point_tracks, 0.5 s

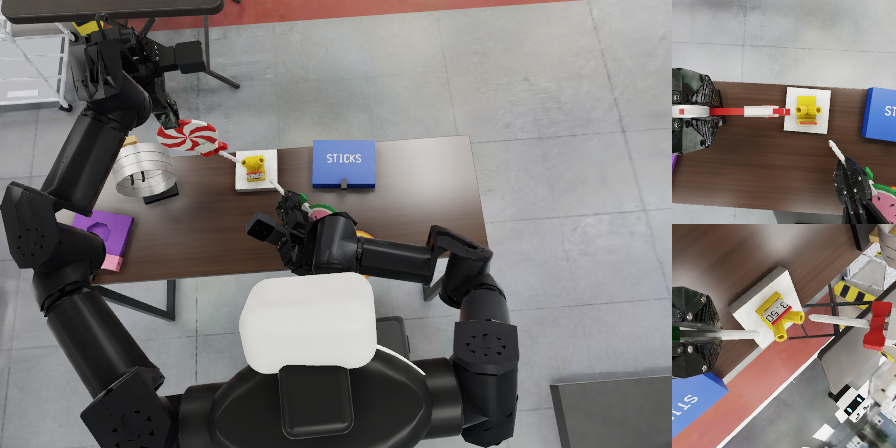R -125 -72 1240, -24 -61 75, 60 -70 -38, 10. L -341 -215 1063, 9 29 95, 14 94 -30, 7. Camera 1269, -1 -30 -95
0: (294.2, 224.6, 1.150)
1: (282.1, 199.3, 1.246)
2: (288.9, 190.6, 1.234)
10: (151.2, 92.2, 0.949)
11: (176.3, 128.5, 1.059)
12: (175.7, 117.3, 1.067)

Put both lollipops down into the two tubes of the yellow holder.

0: (295.5, 213.4, 1.139)
1: (282.1, 188.3, 1.233)
2: (283.8, 181.4, 1.222)
10: (151.3, 92.2, 0.949)
11: (176.2, 127.0, 1.060)
12: (175.8, 118.7, 1.066)
